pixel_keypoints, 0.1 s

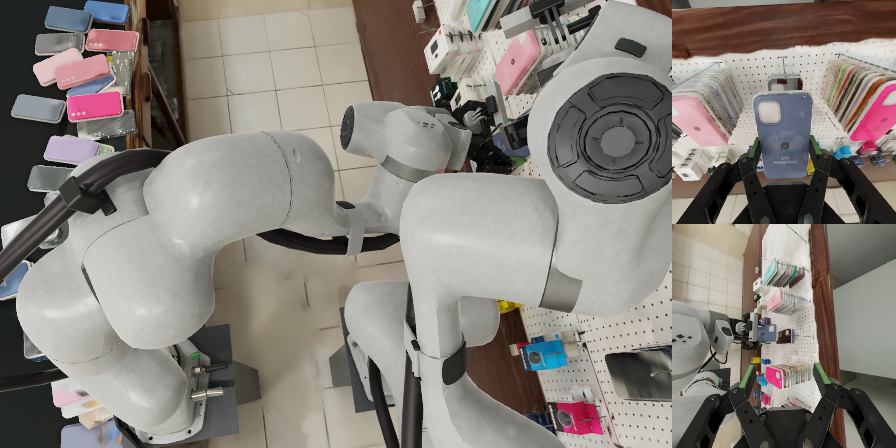R 278 -140 559, 37 -28 89, 84 -31 -44, 91. L 328 -149 866, 91 -1 41, 14 94 -30, 75. Camera 1423, 8 -32 -94

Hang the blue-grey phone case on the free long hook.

R742334500 L635376498690402503682362490
